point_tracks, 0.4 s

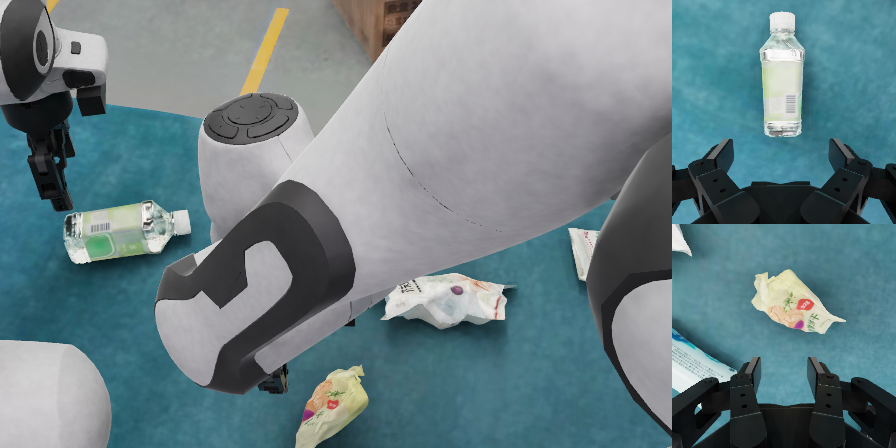R -59 139 806, 1 66 75, -3 75 -66, 42. L -333 -56 963, 0 65 76, 19 74 -64, 85. Camera 829, 0 -65 -76
0: (270.5, 290.0, 0.716)
1: (280.9, 334.4, 0.826)
2: (276.2, 386.5, 0.785)
10: (36.9, 103.0, 0.872)
11: (63.1, 209.7, 0.929)
12: (66.2, 149.2, 0.997)

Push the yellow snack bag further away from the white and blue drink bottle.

0: (259.8, 335.8, 0.749)
1: (269.5, 372.4, 0.860)
2: (265.9, 424.6, 0.819)
10: (117.7, 96.3, 0.879)
11: (135.4, 203.0, 0.936)
12: (140.0, 142.6, 1.004)
